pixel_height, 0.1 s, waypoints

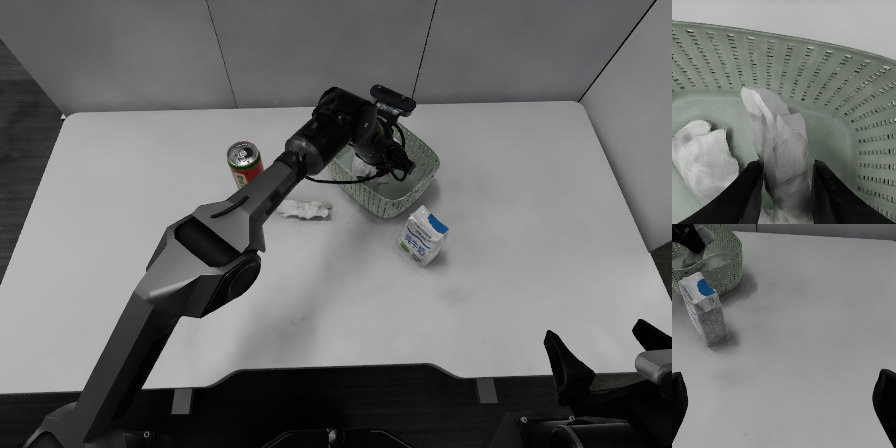R 298 455 98, -8 48 88, 99 -2 10, 99. L 95 586 450, 37 87 33, 76 -7 -65, 24. Camera 678, 0 88 47, 100 0 0

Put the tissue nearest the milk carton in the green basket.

R599338222501500500501 L393169071500499498497
